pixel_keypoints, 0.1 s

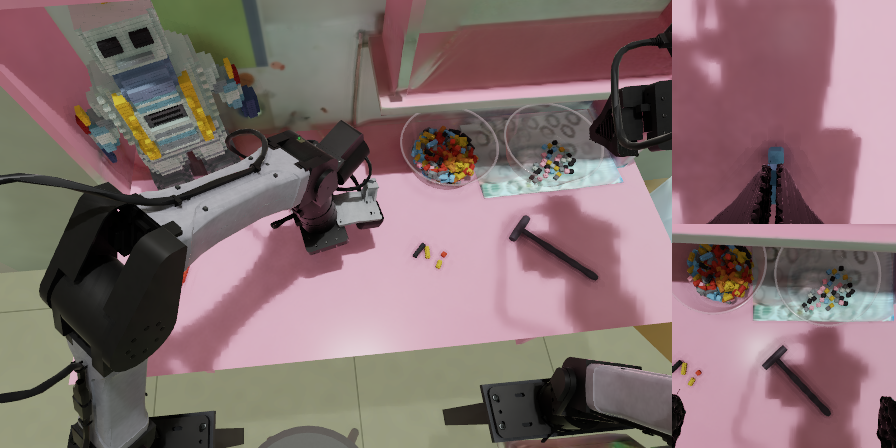R 348 -111 492, -6 -5 100, 99 -10 5, 94. L -16 25 733, 12 40 91, 28 86 -42, 6. Camera 704, 0 -43 -90

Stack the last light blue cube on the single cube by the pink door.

R882322500 L479482512493533512490517509
